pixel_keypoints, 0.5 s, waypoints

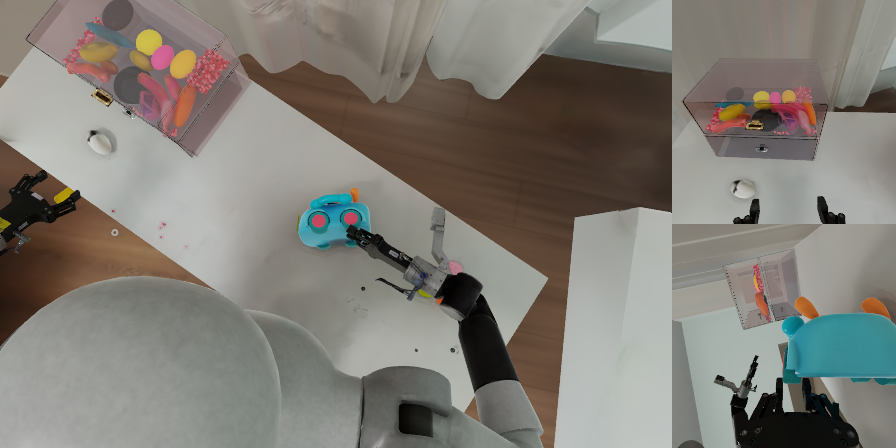R 39 21 990, -84 -50 23, 4 36 93, 23. L -531 -70 879, 41 -64 65, 86 50 -5, 69. Camera 1123, 0 -11 -99

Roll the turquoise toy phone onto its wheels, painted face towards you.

R567558485519511495519516473
